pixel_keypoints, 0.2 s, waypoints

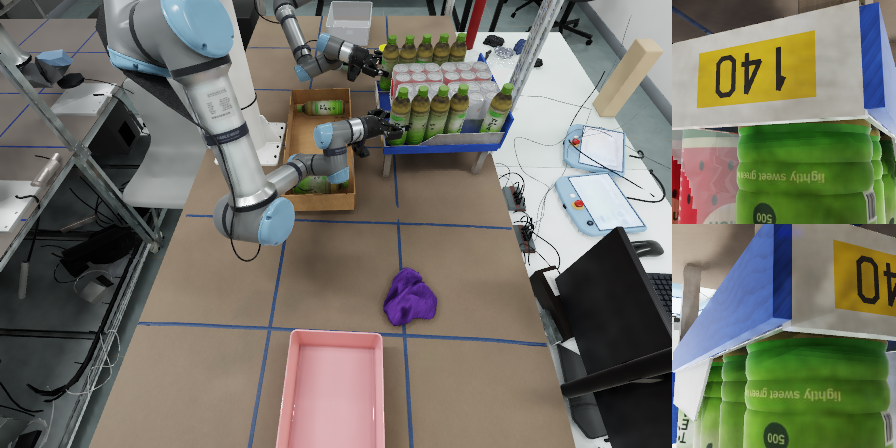R 229 -358 1198, 89 -27 36, -43 -72 54, 82. L 224 -620 1387, 90 41 -12, 41 -75 51, 83. Camera 1015, -3 -58 -81

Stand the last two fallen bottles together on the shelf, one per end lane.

R530357493569362491552335496 L523253503553260500546277505
